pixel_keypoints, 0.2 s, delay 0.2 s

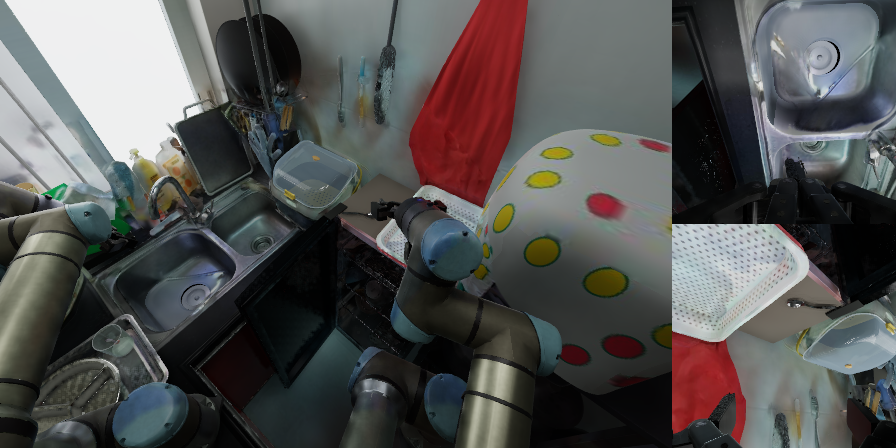R 149 -51 691, -3 -29 96, -100 3 -2, 88. L -526 47 757, 32 33 89, -72 -52 46, 0. Camera 1104, 0 -66 -75

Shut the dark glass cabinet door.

L321482659354503636356507642
